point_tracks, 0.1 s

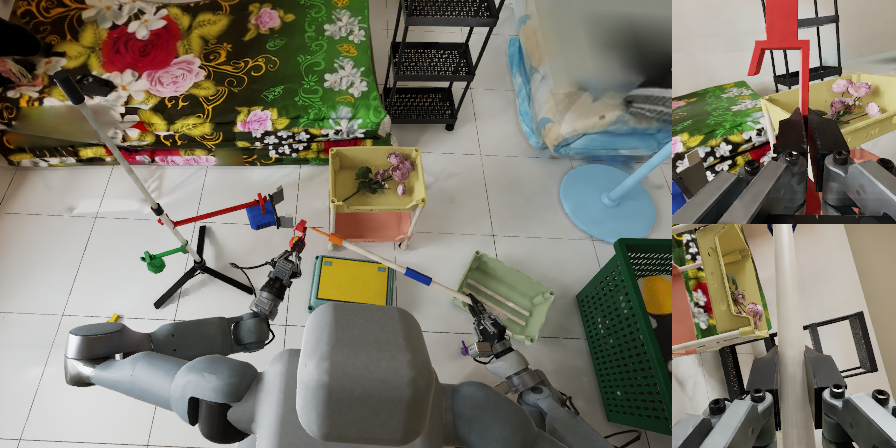R 353 195 1102, -41 -82 41, 19 -51 -84, 15. L -92 36 1183, 43 -83 35, 89 44 -5, 4. Camera 1535, 2 -45 -89
0: (495.9, 340.4, 1.053)
1: (467.1, 300.4, 1.116)
2: (473.2, 295.5, 1.087)
10: (283.3, 273.9, 1.141)
11: (307.2, 238.6, 1.182)
12: (299.7, 234.9, 1.184)

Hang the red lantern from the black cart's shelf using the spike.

0: (496.0, 340.4, 1.053)
1: (468.4, 299.4, 1.110)
2: (471.9, 296.6, 1.094)
10: (285.0, 272.4, 1.139)
11: (307.9, 236.2, 1.177)
12: (301.5, 233.1, 1.178)
